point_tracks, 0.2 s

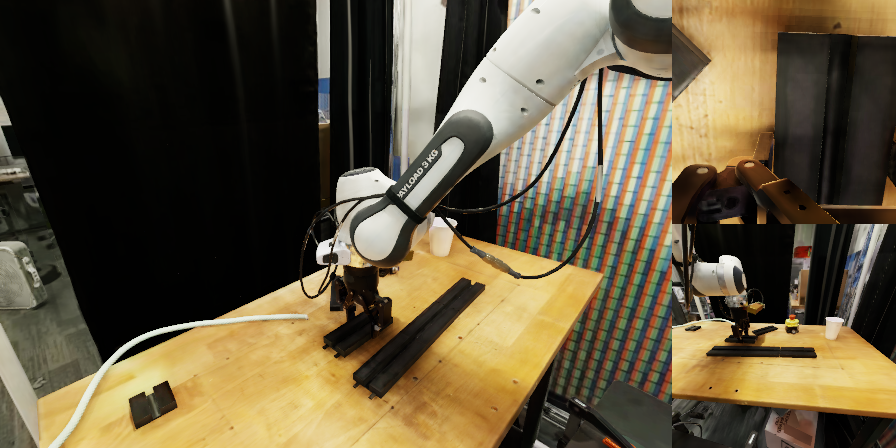R 58 225 715, 5 94 35, 67 23 -71, 64. Camera 477, -4 -94 -35
0: (361.4, 278.9, 0.673)
1: (349.3, 319.0, 0.744)
2: (377.3, 336.3, 0.685)

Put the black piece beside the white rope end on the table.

0: (360.6, 277.9, 0.676)
1: (354.0, 321.9, 0.733)
2: (369.0, 330.6, 0.703)
